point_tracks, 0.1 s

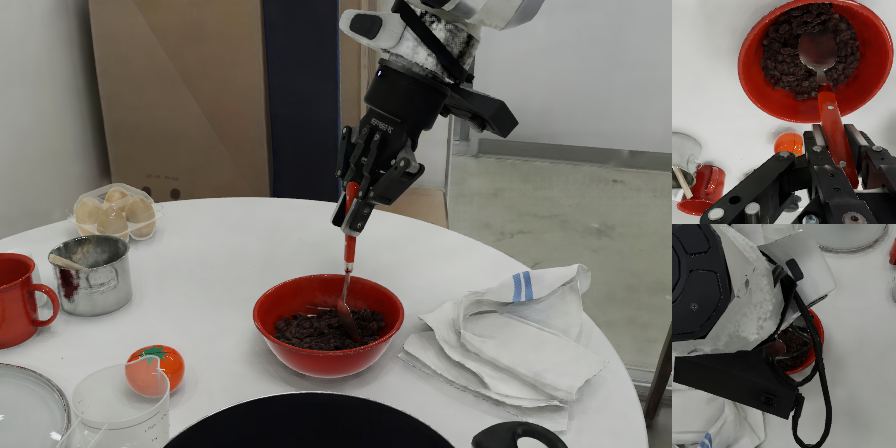R 13 -5 777, -41 90 18, 44 36 -82, 16. Camera 485, 0 -91 -42
0: (397.4, 111.7, 0.756)
1: (340.3, 213.1, 0.792)
2: (356.4, 225.7, 0.762)

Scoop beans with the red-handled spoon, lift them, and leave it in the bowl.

0: (361.2, 115.5, 0.752)
1: (323.9, 223.3, 0.791)
2: (332.2, 230.4, 0.775)
